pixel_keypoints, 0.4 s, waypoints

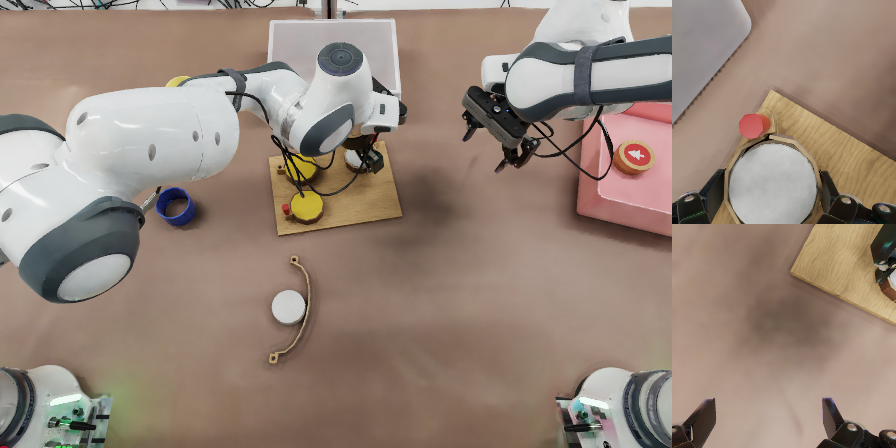R 294 -141 856, -16 49 86, -62 -72 29, 84. L 56 -152 971, 14 25 96, 63 72 -29, 73. Camera 867, 0 -37 -93

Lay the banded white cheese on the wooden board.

R675334500664425499625370501 L520368492538426493511385493
